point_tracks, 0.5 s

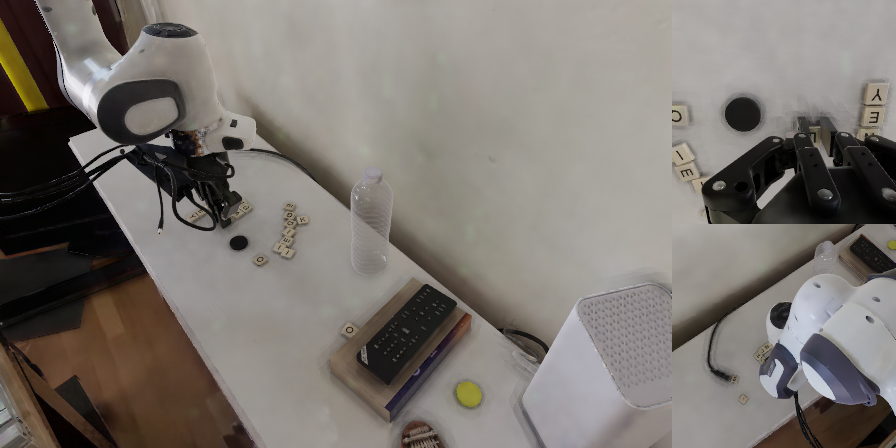R -213 -11 815, 2 71 70, -73 -47 50, 17. Camera 575, -3 -71 -70
0: (207.3, 166.5, 0.731)
1: (228.1, 222.9, 0.805)
2: (216.0, 213.6, 0.824)

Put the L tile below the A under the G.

0: (208.7, 166.8, 0.733)
1: (226.4, 220.9, 0.812)
2: (219.9, 216.0, 0.822)
